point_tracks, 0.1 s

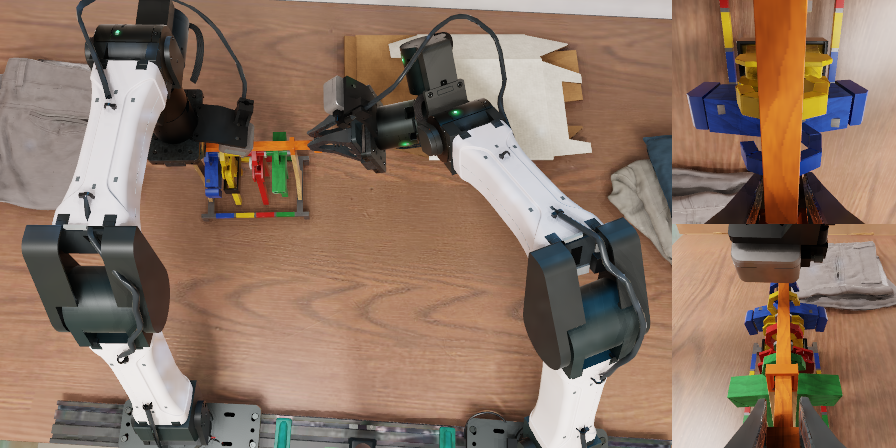R -26 -116 795, -93 12 36, 0 -95 31, 16. L -209 -102 826, -1 31 95, 2 95 -31, 18. Camera 921, 0 -30 -96
0: (401.1, 123.9, 0.752)
1: (317.1, 151.9, 0.790)
2: (317.2, 128.0, 0.801)
10: (168.7, 111.4, 0.712)
11: (189.7, 165.2, 0.820)
12: (191.4, 140.7, 0.832)

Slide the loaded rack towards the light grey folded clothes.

0: (396.6, 123.6, 0.751)
1: (312.6, 146.1, 0.790)
2: (312.8, 133.0, 0.797)
10: (168.4, 111.4, 0.712)
11: (189.9, 159.3, 0.823)
12: (190.8, 146.5, 0.830)
